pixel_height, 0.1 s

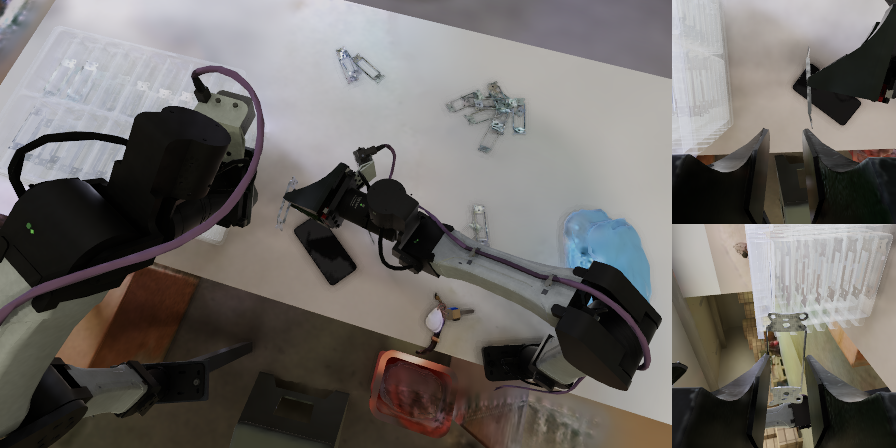R -74 579 201, -85 20 49, 19 98 -7, 29. L -136 461 171, 22 76 61, 95 -3 -31, 27. Camera 788, 0 97 26, 100 0 0

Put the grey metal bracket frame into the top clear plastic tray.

R274180265507503519471 L245193317498496506501
